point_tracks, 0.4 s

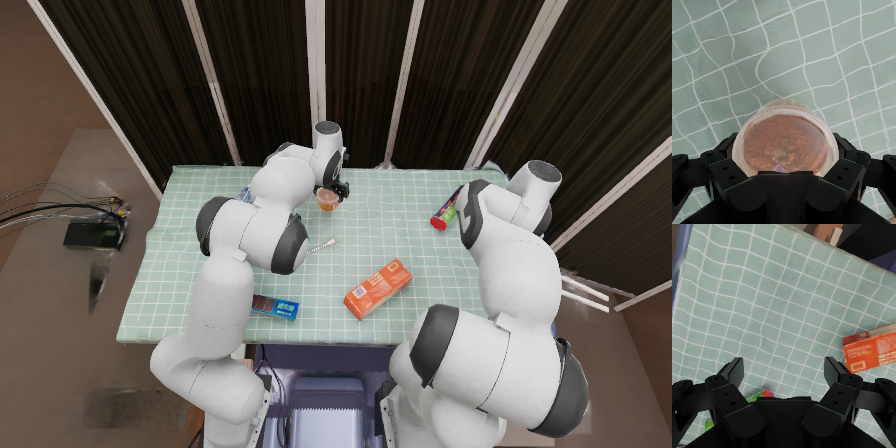R 421 60 1035, -3 52 86, -94 28 -20, 78. L -26 -97 1301, -1 53 85, 94 30 -18, 82. Camera 1181, 2 -52 -85
0: (502.8, 223.0, 0.933)
1: (499.9, 240.1, 1.045)
2: (470.1, 250.2, 1.026)
10: (328.2, 175.0, 1.199)
11: (342.1, 200.8, 1.292)
12: (315.3, 192.5, 1.310)

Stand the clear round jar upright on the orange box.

0: (502.9, 223.1, 0.932)
1: (500.0, 240.2, 1.045)
2: (470.1, 250.3, 1.025)
10: (336.9, 184.9, 1.148)
11: (344.1, 210.0, 1.243)
12: (328.0, 202.9, 1.257)
